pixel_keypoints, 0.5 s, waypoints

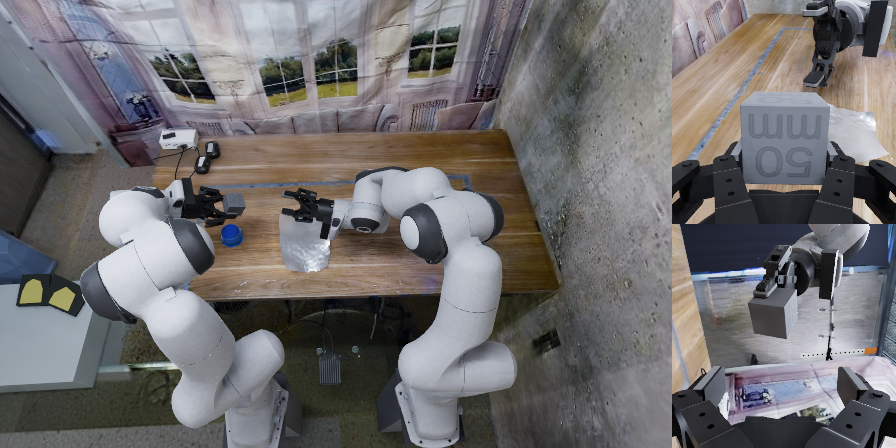R -164 -67 1244, -98 -19 -3, 13 -55 -83, 85. L -330 -53 1237, 83 -1 56, 30 85 -44, 49. Camera 1256, 0 -51 -86

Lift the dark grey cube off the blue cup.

R475475499438480499438450499 L374483532414476512411465499
